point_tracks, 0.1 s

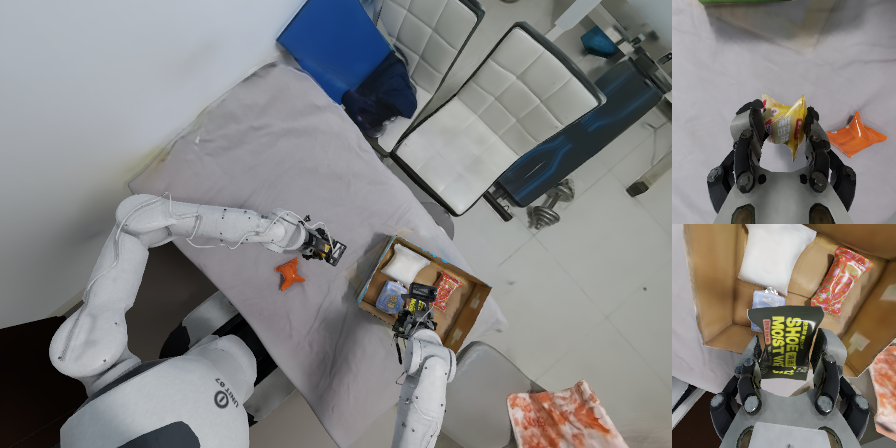R 231 259 966, 9 -22 97, 98 20 -4, 71. L -38 79 1054, 47 26 84, -48 88 -1, 50. Camera 1146, -1 -8 -100
0: (420.1, 332.6, 0.850)
1: (398.4, 307.4, 0.968)
2: (428.6, 314.0, 0.964)
10: (303.8, 240.3, 0.953)
11: (319.1, 257.8, 1.054)
12: (329.3, 238.9, 1.055)

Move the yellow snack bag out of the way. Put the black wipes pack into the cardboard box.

0: (431.7, 333.6, 0.851)
1: (416.7, 309.4, 0.969)
2: (433.1, 314.6, 0.966)
10: (305.0, 250.4, 0.950)
11: (322.1, 263.1, 1.050)
12: (327.1, 255.7, 1.050)
